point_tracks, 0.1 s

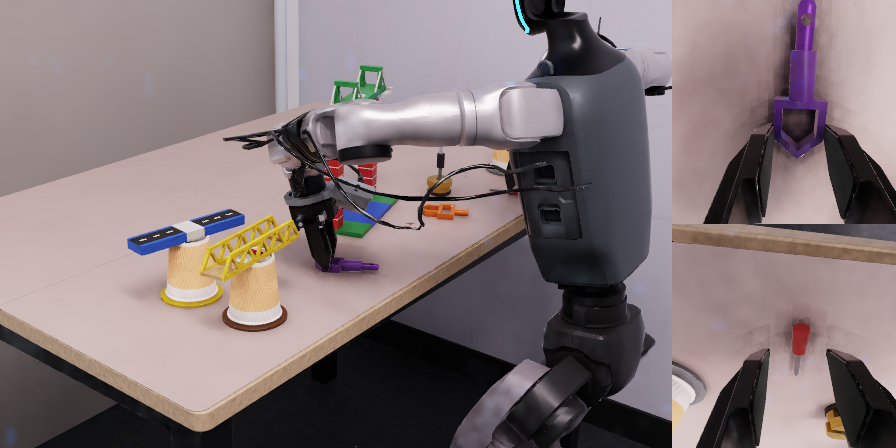R 313 -74 1647, -19 86 47, -52 31 -79, 37. L -12 49 1355, 24 91 33, -19 37 -91, 31. Camera 564, 1 -93 -37
0: (535.5, 118.2, 1.591)
1: (521.7, 176.8, 1.670)
2: (509.4, 185.9, 1.624)
10: (306.6, 180.0, 1.316)
11: (323.9, 265.3, 1.332)
12: (330.9, 250.8, 1.379)

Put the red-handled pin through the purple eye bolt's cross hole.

0: (534.9, 123.6, 1.595)
1: (521.2, 182.3, 1.672)
2: (509.2, 191.2, 1.628)
10: (306.6, 179.9, 1.316)
11: (324.7, 263.4, 1.337)
12: (330.1, 252.2, 1.373)
